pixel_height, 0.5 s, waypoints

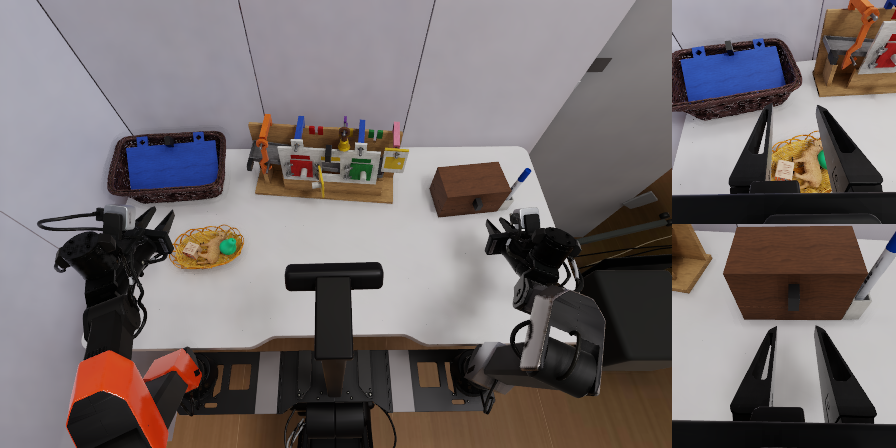R 382 737 429, -12 38 92, 99 2 12, 30. L -356 626 385, 14 26 96, 99 -1 -14, 35. Camera 855, 0 87 50, 100 0 0

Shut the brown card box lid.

R498222127502500499500 L162213229500500500501
